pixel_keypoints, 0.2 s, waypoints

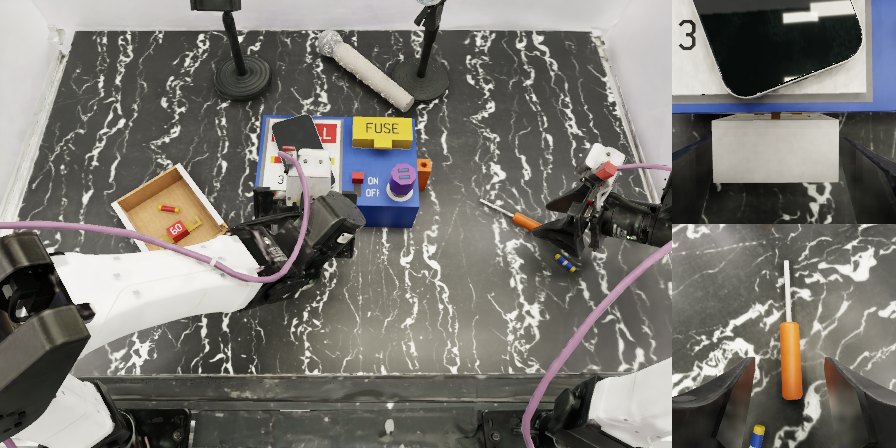R 339 -10 737, -71 -23 66, 57 -74 36, 53. L -44 3 731, 3 -44 90, 100 4 -1, 89. Camera 717, 0 -42 -91

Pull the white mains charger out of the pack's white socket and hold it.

R794518500701514501718468499 L465556502509499501438495501
